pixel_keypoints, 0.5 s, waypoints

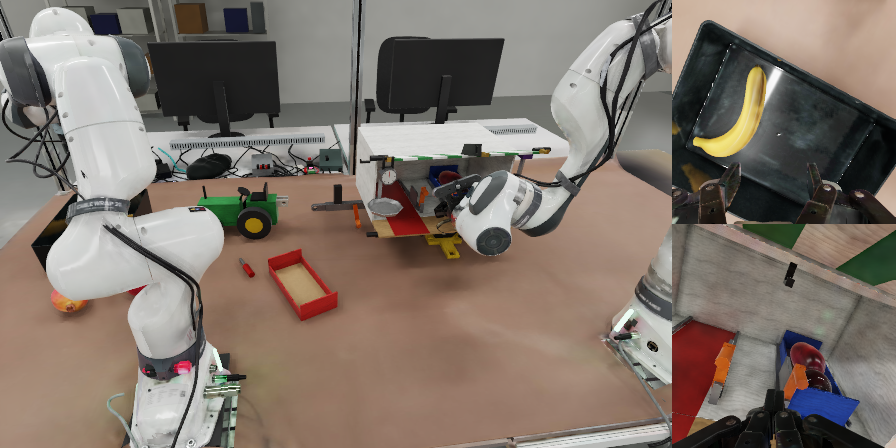R 335 -72 1136, 4 -31 95, 92 -36 -15, 0. L -732 -110 1173, -2 84 54, 62 43 -66, 59. Camera 723, 1 -85 -53

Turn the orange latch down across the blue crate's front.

R620473497611456495616456497 L245389500261454497256437502
